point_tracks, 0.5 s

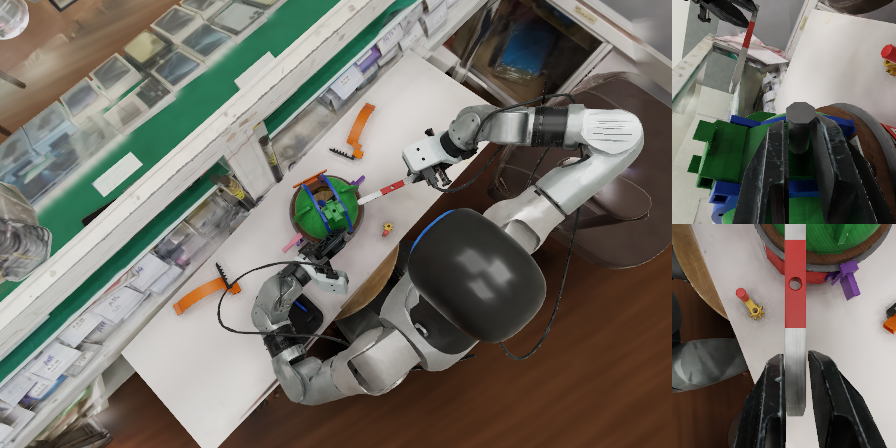R 152 -93 798, -46 42 78, -43 -88 22, 12. L 14 20 814, 71 -64 29, 19 58 79, 11. Camera 919, 0 -24 -97
0: (456.1, 141.6, 0.704)
1: (417.5, 183.7, 0.794)
2: (409.9, 170.0, 0.801)
10: (298.7, 274.3, 0.780)
11: (344.4, 238.2, 0.827)
12: (341.7, 229.6, 0.802)

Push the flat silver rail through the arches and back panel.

0: (456.2, 141.4, 0.704)
1: (416.2, 181.1, 0.796)
2: (411.4, 172.4, 0.800)
10: (298.4, 274.1, 0.782)
11: (343.4, 236.5, 0.825)
12: (341.6, 231.0, 0.809)
